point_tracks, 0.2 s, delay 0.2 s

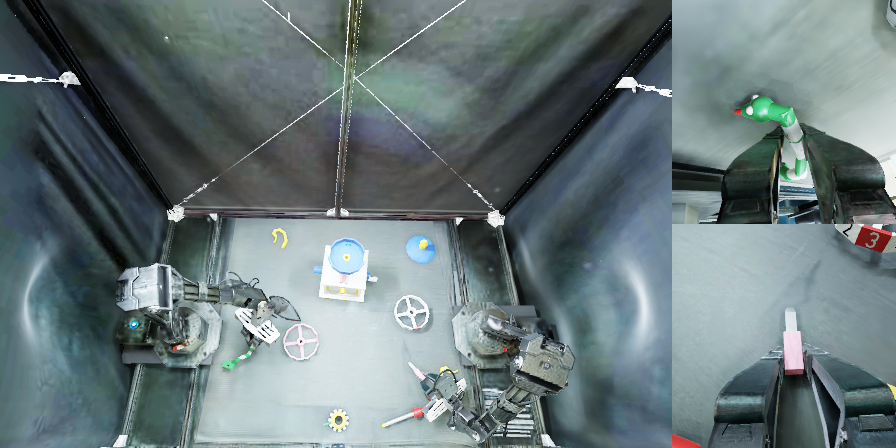R 262 465 1139, -53 -34 78, 78 -55 29, 13. L -257 374 1160, -18 77 62, 78 49 -39, 10. Camera 1236, 3 -46 -89
0: (452.3, 404.9, 1.045)
1: (418.1, 380.4, 1.134)
2: (425.9, 373.2, 1.144)
10: (254.9, 321.1, 1.086)
11: (256.6, 347.7, 1.154)
12: (249.8, 341.6, 1.166)

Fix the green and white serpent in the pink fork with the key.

0: (441.3, 391.9, 1.017)
1: (410.7, 371.9, 1.119)
2: (415.5, 367.2, 1.125)
10: (253.6, 332.4, 1.024)
11: (252.9, 357.4, 1.096)
12: (249.3, 352.2, 1.106)
